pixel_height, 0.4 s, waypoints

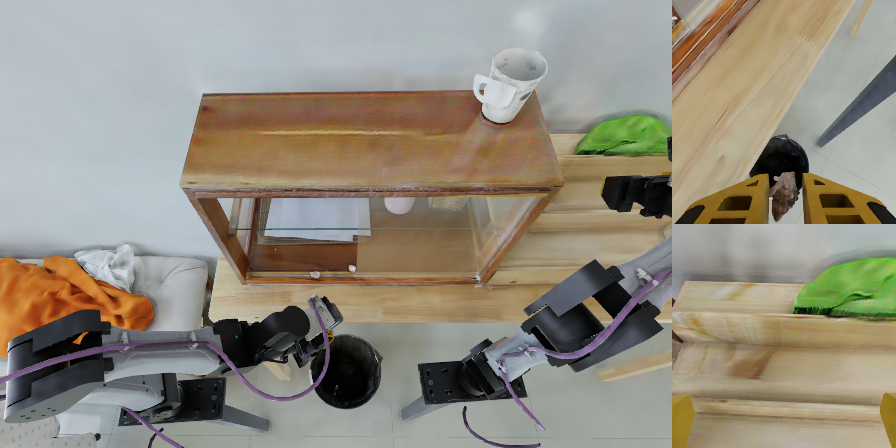R 517 580 411, -5 54 84, 100 -1 6, 93. L -44 836 220, 63 69 36, 51 -1 -86, 13. Camera 889, -2 87 49, 100 3 0

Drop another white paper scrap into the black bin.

R639179309 L322329039498485506532
